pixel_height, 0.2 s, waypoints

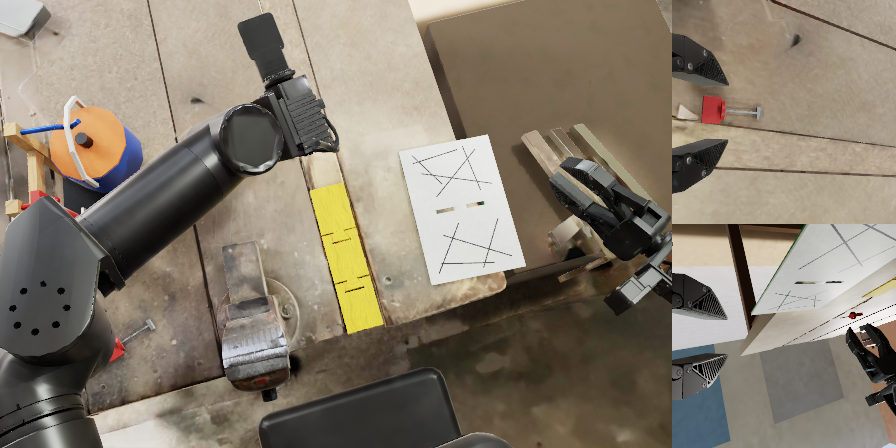R 357 828 295, -67 13 73, 10 -96 26, 37. L -88 832 389, -17 91 39, 92 0 39, 58. Camera 890, 0 97 25, 100 0 0

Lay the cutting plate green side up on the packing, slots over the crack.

R555191042508496497499 L282119058500500500499
